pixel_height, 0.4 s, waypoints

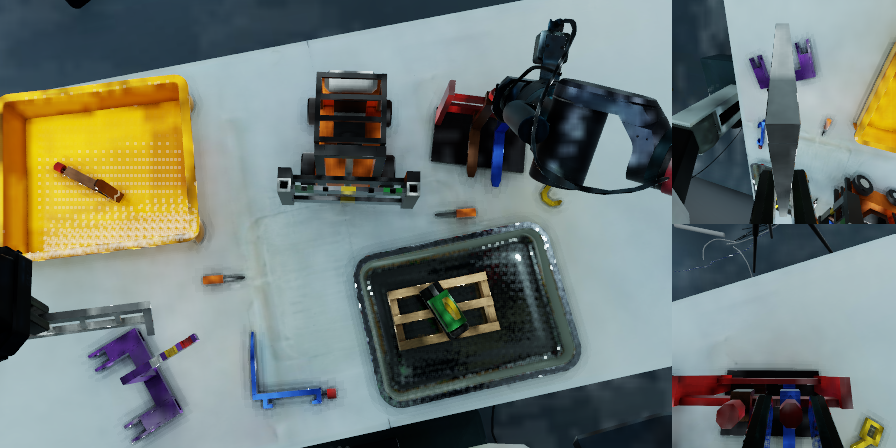R 298 827 380, 8 82 57, 99 0 -14, 27. L -352 667 28, 23 94 -24, -22 29 93, 10. Camera 992, 0 98 21, 100 0 0

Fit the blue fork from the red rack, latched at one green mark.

R525095165501500500473 L035318325500500500490
